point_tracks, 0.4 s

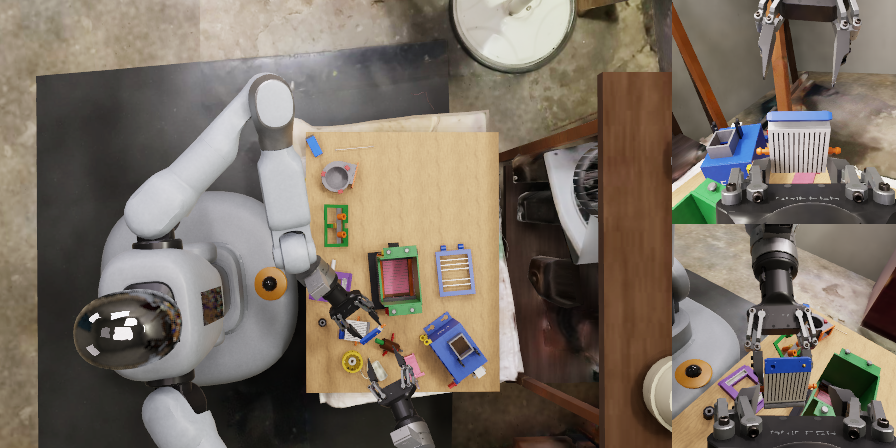R 107 308 1700, -30 -75 59, 84 -50 -21, 65. L 86 262 1769, 61 67 42, -78 61 15, 54. Camera 1992, 2 -1 -100
0: (399.4, 401.0, 1.629)
1: (366.1, 363.8, 1.709)
2: (397.1, 346.9, 1.691)
10: (341.4, 300.5, 1.718)
11: (359.4, 340.1, 1.774)
12: (383.0, 322.2, 1.764)

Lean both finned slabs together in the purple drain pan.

0: (399.5, 401.1, 1.629)
1: (366.1, 363.8, 1.709)
2: (397.2, 346.9, 1.691)
10: (322.5, 297.8, 1.738)
11: (349.5, 324.3, 1.808)
12: (358.0, 314.4, 1.806)
